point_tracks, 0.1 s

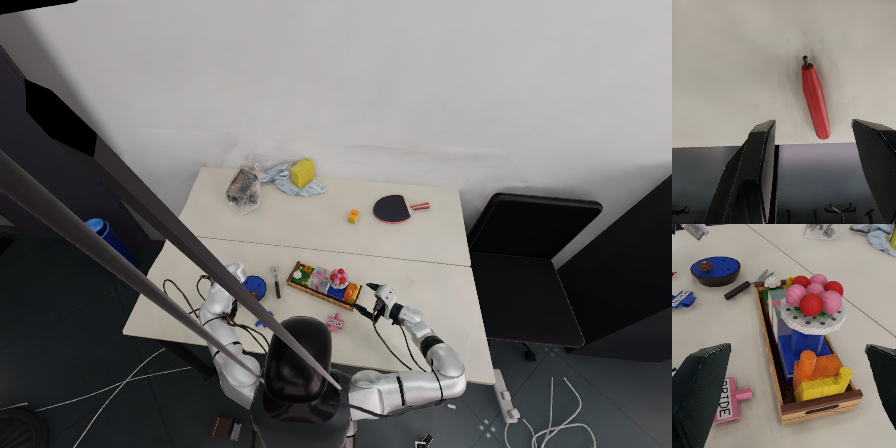R 81 219 934, -79 -30 53, 58 -63 52, 75. L -357 296 986, -10 85 52, 98 16 -8, 44. Camera 1012, 3 -62 -79
0: (397.7, 312.9, 0.871)
1: (354.0, 307.2, 0.910)
2: (370.6, 283.9, 0.959)
10: (222.3, 288.0, 0.924)
11: (235.4, 317.2, 0.983)
12: (216.4, 313.6, 0.988)

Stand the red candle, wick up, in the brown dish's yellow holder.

0: (397.7, 312.9, 0.871)
1: (353.9, 307.3, 0.910)
2: (370.6, 283.8, 0.959)
10: (224.3, 291.7, 0.939)
11: (237.3, 319.9, 0.999)
12: (218.7, 316.5, 1.004)
